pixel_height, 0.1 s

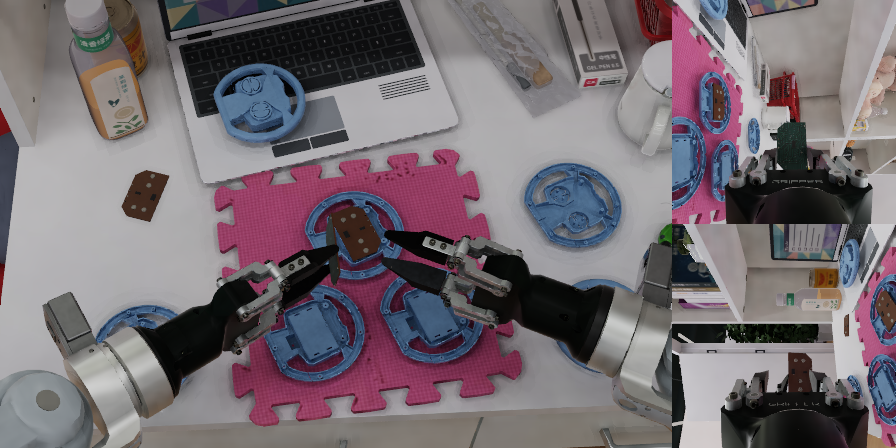R 54 833 438, -92 0 39, 0 100 0, 50. L -11 850 435, 79 14 60, 15 -99 2, 36. Camera 1007, 0 87 49, 100 0 0

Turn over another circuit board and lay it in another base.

R396250175500500500499 L328257164502500495489
